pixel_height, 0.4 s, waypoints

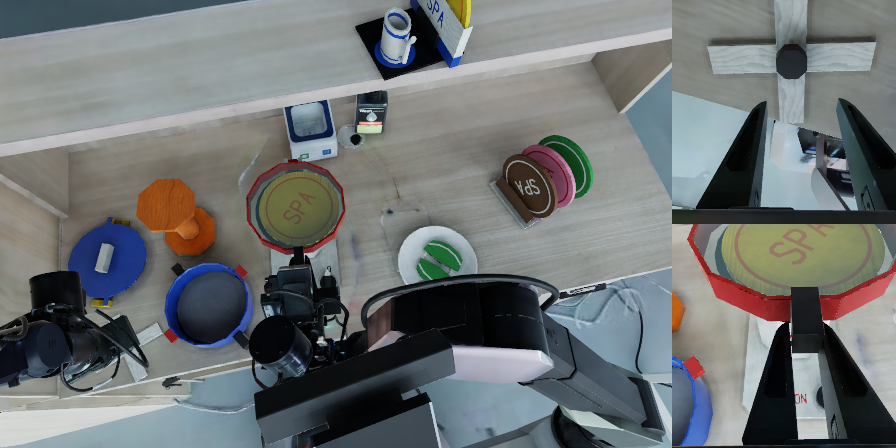R -54 628 177, -9 34 94, 100 1 9, 14. L -355 730 62, -6 99 10, 85 0 52, 40. Camera 792, 0 93 36, 100 0 0

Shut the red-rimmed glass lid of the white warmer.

R300265157500500499519 L112349057498498499501
